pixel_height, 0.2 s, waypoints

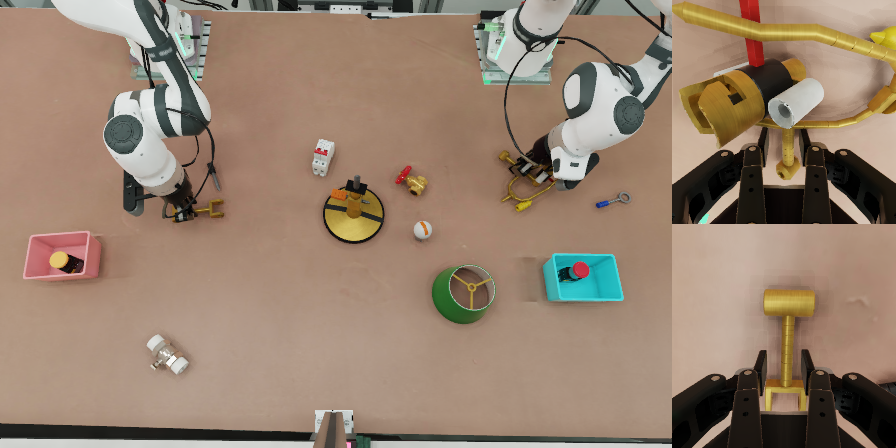R -368 986 400, 0 100 0, -16 0 99, 34. L 487 1013 535, -18 96 20, -73 0 -68, 34. Camera 1027, 0 94 34, 100 0 0

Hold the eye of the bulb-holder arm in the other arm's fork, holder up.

R193209033500500500501 L517166017500497501501
